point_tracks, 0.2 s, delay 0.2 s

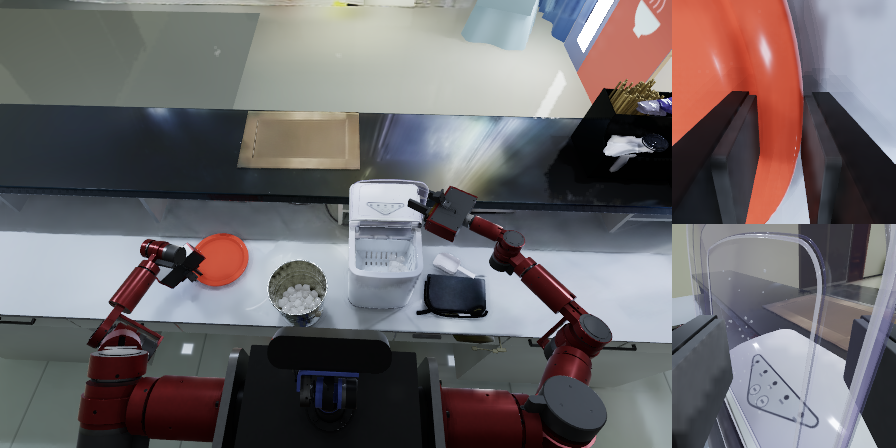R 232 -75 1095, -83 -43 36, 56 -66 49, 46. L -509 183 1386, 16 40 90, -70 69 -18, 17. Camera 1285, -1 -55 -84
0: (456.6, 215.5, 1.052)
1: (411.8, 205.1, 1.079)
2: (422.4, 190.5, 1.112)
10: (177.5, 264.6, 1.278)
11: (191.3, 278.3, 1.383)
12: (199.2, 271.0, 1.390)

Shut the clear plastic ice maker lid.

0: (459.7, 229.3, 1.036)
1: (413.8, 220.7, 1.069)
2: (424.3, 201.8, 1.084)
10: (159.6, 266.4, 1.240)
11: (176.9, 278.3, 1.347)
12: (181.0, 273.9, 1.351)
